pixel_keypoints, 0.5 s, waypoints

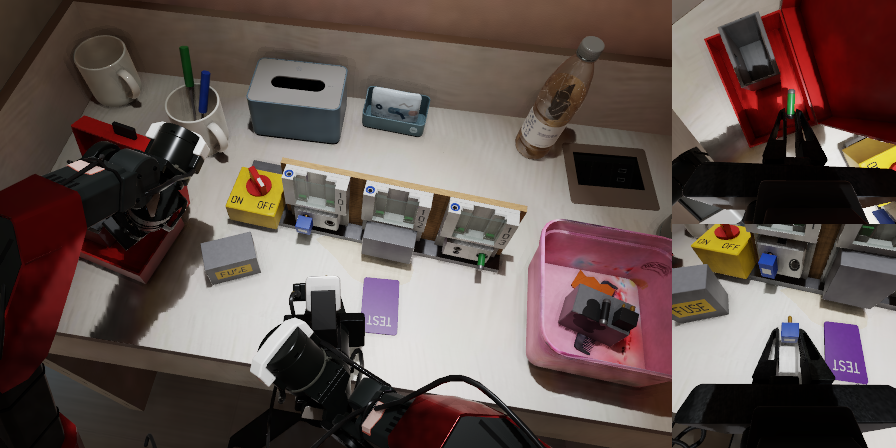R -14 103 709, -2 -53 85, 100 -3 1, 22. L -286 -9 742, -40 11 91, 68 -64 37, 9. Camera 692, 0 -51 -86

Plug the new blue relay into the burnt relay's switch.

R596696481591601483605605480 L409512417413503436401510446
